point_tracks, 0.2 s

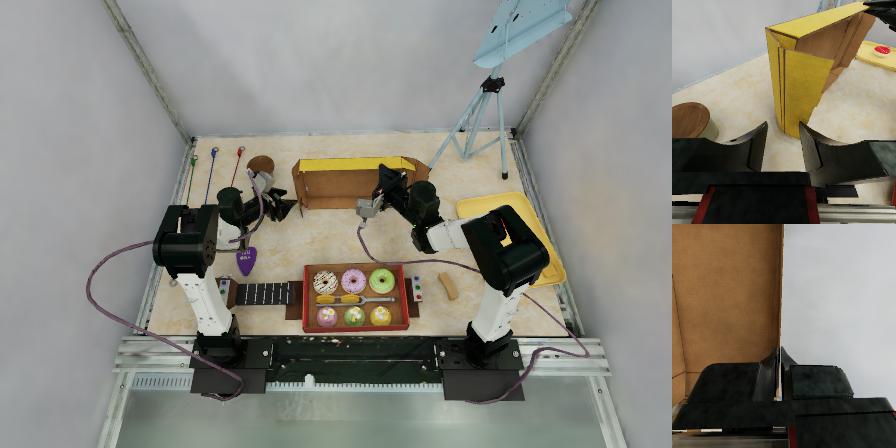R 123 -149 977, -63 -63 46, -6 -54 -84, 3. L -138 -79 1056, 75 -52 41, 66 60 -45, 48. Camera 960, -4 -50 -87
0: (413.0, 195.2, 0.922)
1: (380.8, 172.1, 0.986)
2: (381.1, 166.4, 0.967)
10: (254.9, 218.1, 1.007)
11: (296.2, 203.7, 1.040)
12: (282.2, 190.6, 1.071)

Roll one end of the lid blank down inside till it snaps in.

0: (413.3, 195.4, 0.923)
1: (380.8, 172.8, 0.987)
2: (381.1, 167.8, 0.971)
10: (255.4, 217.9, 1.008)
11: (296.7, 203.8, 1.041)
12: (282.9, 190.6, 1.072)
